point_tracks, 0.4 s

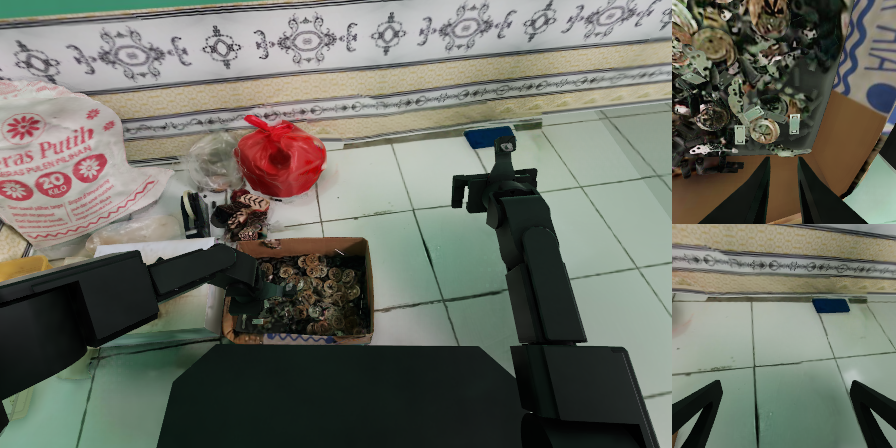R 302 -93 616, 10 -47 88, 99 -7 -15, 99. L -198 199 723, -6 60 80, 2 80 -60, 21. Base. Camera 835, 1 -50 -86
0: (505.6, 202.2, 0.511)
1: (452.1, 181.5, 0.625)
2: (513.2, 176.2, 0.608)
10: (245.0, 284.6, 0.627)
11: (253.1, 314.5, 0.711)
12: (255.5, 298.1, 0.735)
base: (0.000, 0.000, 0.000)

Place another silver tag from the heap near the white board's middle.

0: (505.5, 202.3, 0.511)
1: (452.0, 181.6, 0.625)
2: (513.1, 176.3, 0.608)
10: (246.5, 288.8, 0.643)
11: (253.9, 318.2, 0.725)
12: (256.5, 301.8, 0.751)
